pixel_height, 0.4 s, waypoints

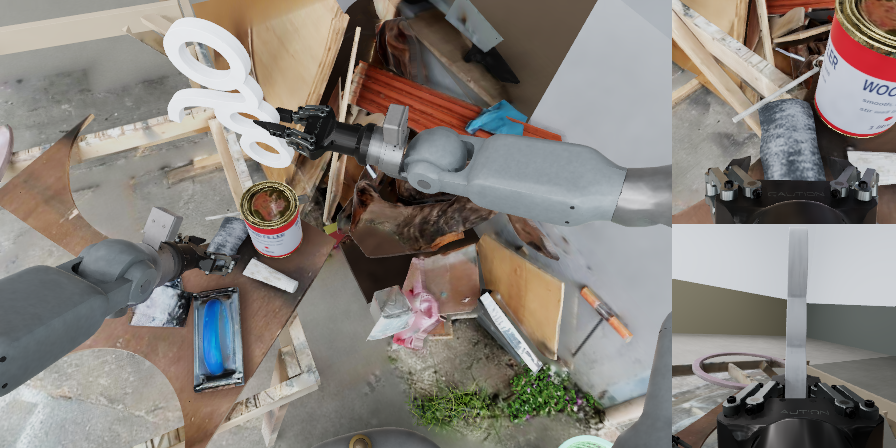R -123 529 495, -95 0 31, 31 -9 95, 20. L -237 792 380, 25 82 52, 90 1 -44, 85. Camera 798, 0 87 49, 100 0 0

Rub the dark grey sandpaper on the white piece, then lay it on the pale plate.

R262118270500500500480 L222249006500500500497
